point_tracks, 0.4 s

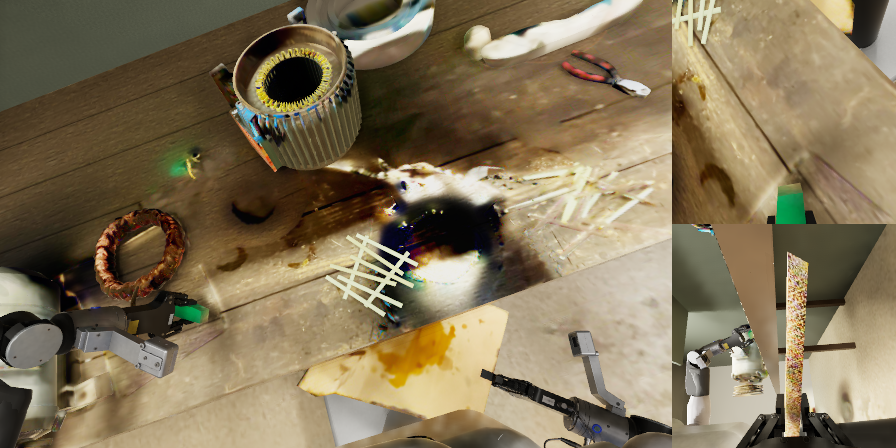R 281 283 673, -90 -28 34, 19 45 87, 13. L -290 171 704, 45 8 89, -23 97 3, 29. Camera 719, -16 -37 -91
0: (558.2, 404.6, 0.632)
1: (488.4, 375.1, 0.658)
2: (485.4, 376.5, 0.687)
10: (128.2, 321.7, 0.598)
11: (184.8, 323.9, 0.705)
12: (190.3, 299.7, 0.703)

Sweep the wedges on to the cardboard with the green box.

0: (558.3, 404.6, 0.631)
1: (487.9, 375.4, 0.664)
2: (486.0, 376.3, 0.681)
10: (161.6, 289.9, 0.593)
11: (219.2, 282.6, 0.697)
12: (220.9, 272.9, 0.693)
